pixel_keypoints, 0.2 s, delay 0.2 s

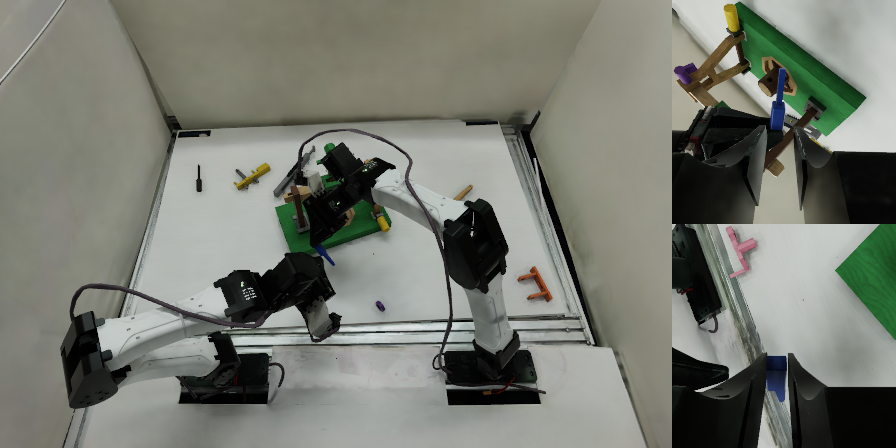R -52 37 928, -71 52 48, 35 -34 87, 16. L -43 96 878, 51 -5 86, -64 64 42, 23. Camera 964, -3 -53 -85

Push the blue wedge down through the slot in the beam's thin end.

R509480470471502509475494489 L436571497471566488476545494
